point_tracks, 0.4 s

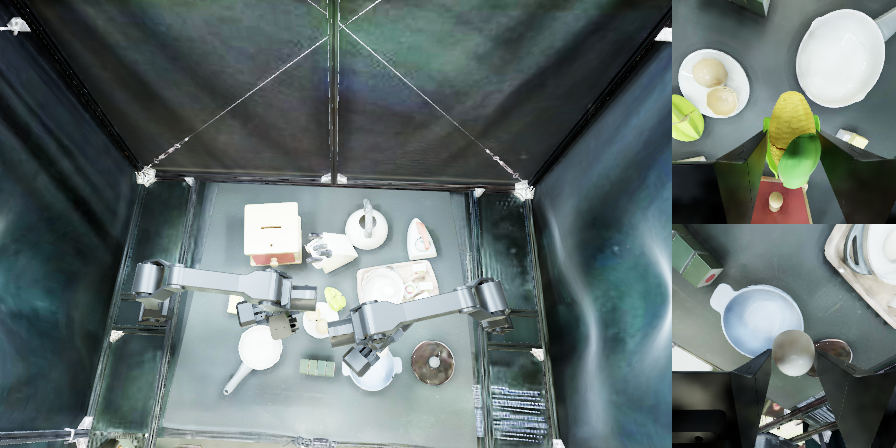R 111 308 1166, 15 50 85, 72 -65 26, 36. L -150 227 1225, -3 37 93, -96 23 -12, 39. Camera 1329, 0 -38 -92
0: (377.3, 333.6, 1.064)
1: (372.9, 356.7, 1.159)
2: (388.5, 340.5, 1.174)
10: (273.8, 301.3, 1.114)
11: (267.1, 314.5, 1.221)
12: (289.4, 308.7, 1.228)

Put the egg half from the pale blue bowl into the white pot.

0: (378.6, 325.6, 1.076)
1: (373.8, 347.5, 1.173)
2: (387.1, 332.2, 1.187)
10: (268.4, 309.8, 1.111)
11: (262.9, 322.2, 1.219)
12: (283.6, 316.9, 1.226)
